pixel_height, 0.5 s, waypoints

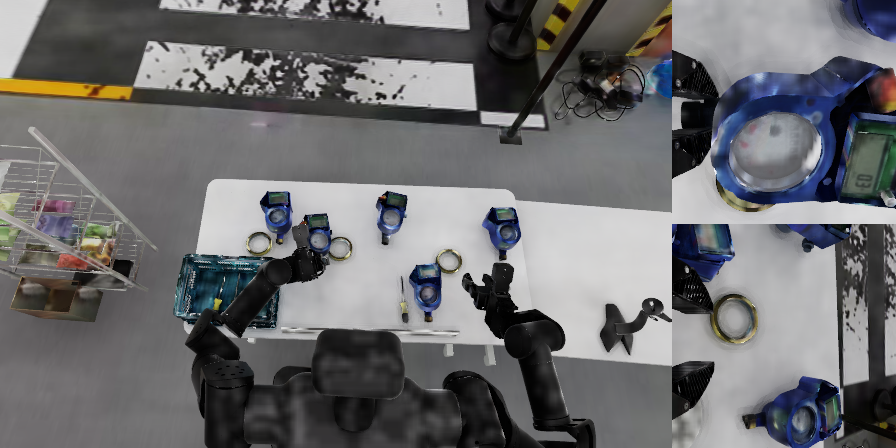R 467 1269 366, 4 75 66, 100 0 -7, 43. L -33 1408 457, 18 93 34, 96 -24 17, 25. Camera 1450, 2 92 40, 100 -2 0

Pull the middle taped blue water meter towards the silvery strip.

R476278180500500500501 L341277043500431499475
